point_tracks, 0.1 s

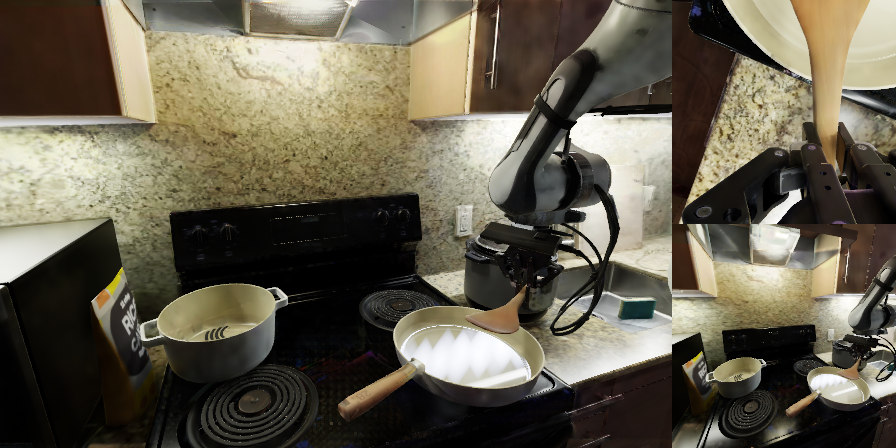R 415 154 729, 8 95 31, -65 -19 74, 16. Camera 534, -3 -97 -26
0: (528.9, 243.3, 0.693)
1: (532.2, 296.5, 0.716)
2: (514.8, 291.0, 0.743)

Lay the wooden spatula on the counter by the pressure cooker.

0: (544.8, 241.1, 0.697)
1: (543.0, 294.1, 0.721)
2: (533.1, 290.9, 0.737)
